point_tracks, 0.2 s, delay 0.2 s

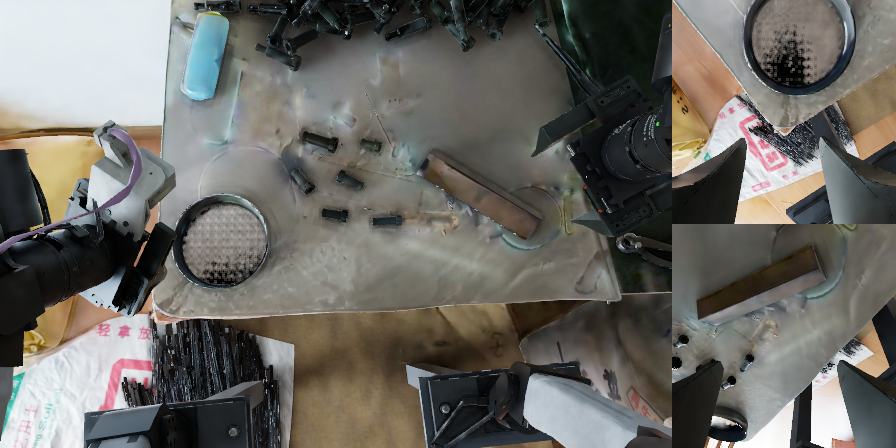R 269 -50 561, 10 4 99, 49 87 -8, 87. L -221 39 538, 26 -21 94, 84 53 -11, 55. Camera 704, 0 -24 -97
0: (614.1, 165.6, 0.441)
1: (540.8, 142.8, 0.565)
2: (589.0, 221.0, 0.557)
10: (53.2, 295.0, 0.424)
11: (166.7, 276.4, 0.534)
12: (114.0, 240.3, 0.542)

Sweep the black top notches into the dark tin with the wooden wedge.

0: (603.9, 170.7, 0.474)
1: (552.8, 149.6, 0.599)
2: (568.2, 233.8, 0.586)
10: (87.4, 306.7, 0.455)
11: (190.1, 292.2, 0.561)
12: (155.5, 251.8, 0.569)
